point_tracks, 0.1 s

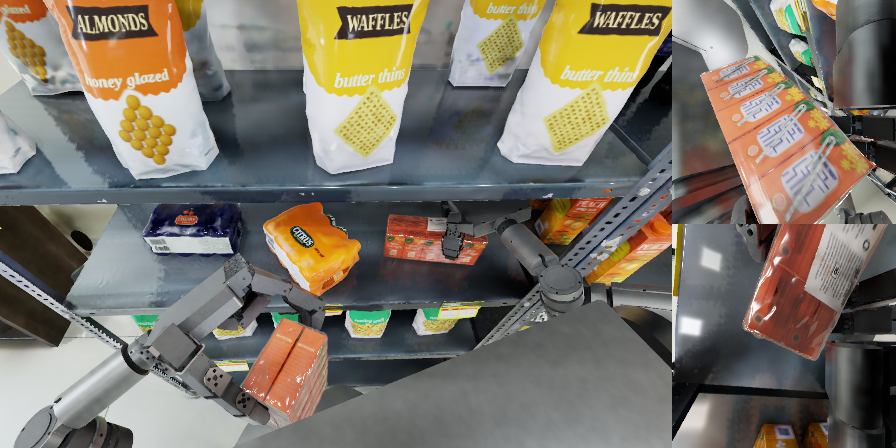R 308 31 804, 15 69 71, -52 67 -53, 35, tips -110 -16 160, -125 -92 132, -96 -104 132, -51 -80 43, -35 -101 41. L -79 184 442, 65 73 19, 36 -52 77, 70, tips -104 8 160, -144 126 138, -109 133 144, -47 83 41, -29 104 41. Base. Head -20 50. Camera 706, 1 -65 -76
0: (465.2, 201.0, 0.719)
1: (462.0, 228.8, 0.819)
2: (455.1, 243.9, 0.789)
3: (-0.110, -0.016, 0.160)
4: (-0.125, -0.092, 0.132)
5: (-0.096, -0.104, 0.132)
6: (-0.051, -0.080, 0.043)
7: (-0.035, -0.101, 0.041)
10: (215.5, 297.8, 0.419)
11: (293.6, 331.8, 0.477)
12: (261.3, 387.3, 0.407)
13: (-0.104, 0.008, 0.160)
14: (-0.144, 0.126, 0.138)
15: (-0.109, 0.133, 0.144)
16: (-0.047, 0.083, 0.041)
17: (-0.029, 0.104, 0.041)
base: (0.000, 0.000, 0.000)
head: (-0.348, 0.873)

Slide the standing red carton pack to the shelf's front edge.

0: (471.1, 212.7, 0.697)
1: (465.8, 241.8, 0.793)
2: (461.4, 253.5, 0.771)
3: (-0.109, -0.016, 0.160)
4: (-0.126, -0.092, 0.133)
10: (215.5, 297.7, 0.419)
11: (289.7, 338.5, 0.467)
12: (266.4, 378.5, 0.417)
15: (-0.110, 0.134, 0.145)
16: (-0.047, 0.083, 0.040)
17: (-0.029, 0.104, 0.040)
head: (-0.347, 0.873)
